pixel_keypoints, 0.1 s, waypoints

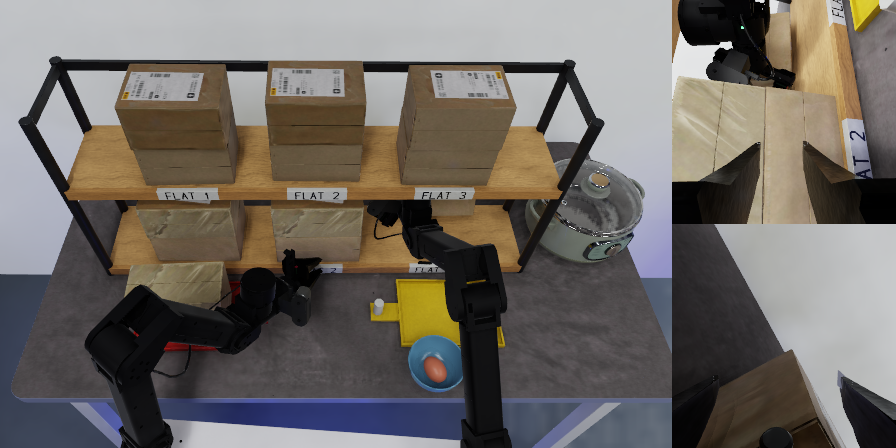R 146 -107 1313, -17 -59 79, 50 -74 -44, 89. L -41 90 1130, 65 -44 62, -1 81 58, 30. Camera 1084, 2 -61 -79

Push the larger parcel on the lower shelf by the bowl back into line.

R572480506548465505570417510 L440608499481579501480548498
